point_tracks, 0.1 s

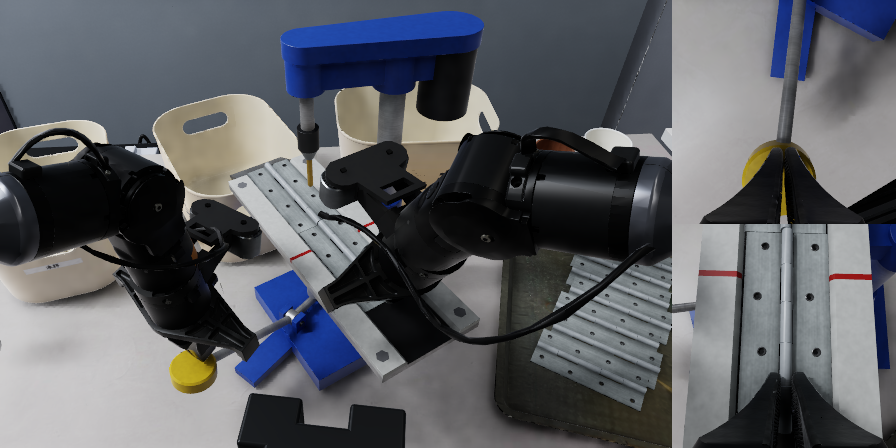R 42 53 541, -27 33 91, 84 -37 38, 7. L -137 124 568, 7 66 75, 84 37 -41, 0. Camera 597, 0 -74 -68
0: (430.2, 241.2, 0.433)
1: (367.2, 283.7, 0.536)
2: (389.7, 272.3, 0.546)
10: (167.9, 275.3, 0.478)
11: (210.0, 348.9, 0.564)
12: (195.6, 340.0, 0.572)

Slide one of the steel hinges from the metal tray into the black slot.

0: (397.9, 214.1, 0.462)
1: (347.6, 259.5, 0.566)
2: (363.6, 251.8, 0.574)
10: (167.8, 275.4, 0.478)
11: (210.0, 348.9, 0.564)
12: (195.6, 340.0, 0.572)
